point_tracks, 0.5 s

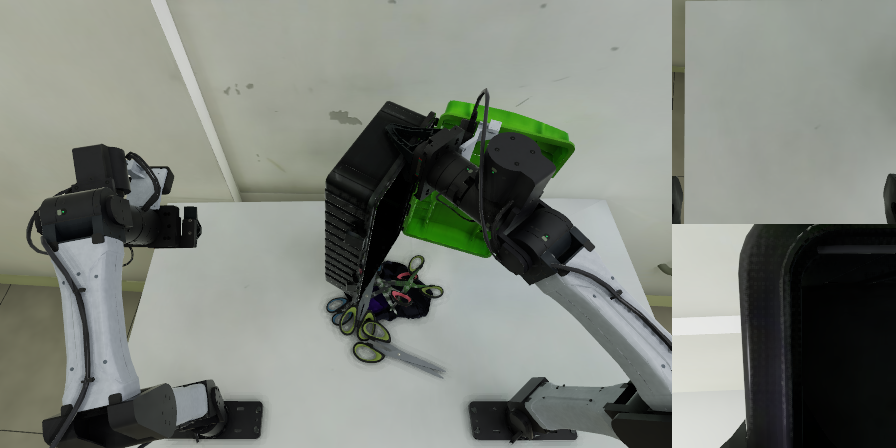R 87 -132 598, -65 -63 43, 2 55 83, 11. L -296 10 727, 5 8 100, 100 -1 -5, 98. Camera 918, -3 -53 -85
0: (459.8, 181.6, 0.547)
1: (396.6, 125.8, 0.585)
2: (394.5, 141.4, 0.611)
10: (132.3, 224.9, 0.607)
11: (201.8, 229.5, 0.724)
12: (136.6, 230.3, 0.730)

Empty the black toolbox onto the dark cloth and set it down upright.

0: (487.5, 161.9, 0.557)
1: (419.9, 140.5, 0.639)
2: (424.0, 149.7, 0.652)
10: (132.3, 225.0, 0.607)
11: (201.8, 229.5, 0.724)
12: (136.6, 230.4, 0.730)
